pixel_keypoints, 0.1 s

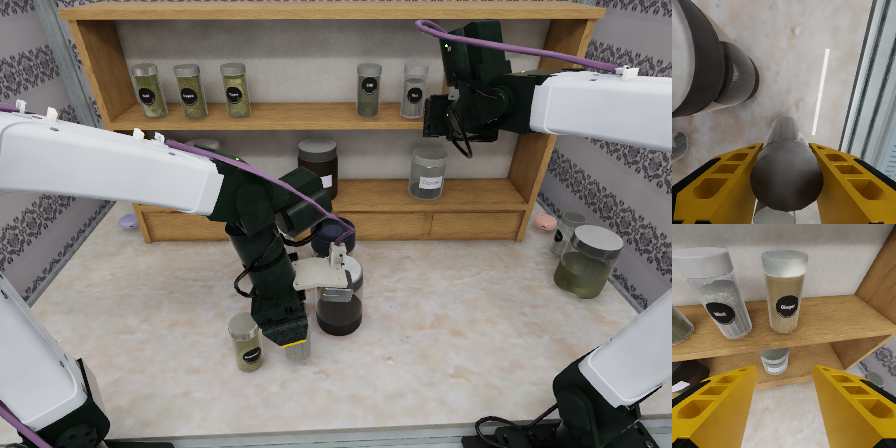R 203 -174 659, 15 -19 97, 99 7 -14, 56. L -60 145 563, 24 79 57, 13 56 -82, 42. Camera 530, 0 -82 -57

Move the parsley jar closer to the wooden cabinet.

R631339500598347500639349501 L431555494459652528459637467
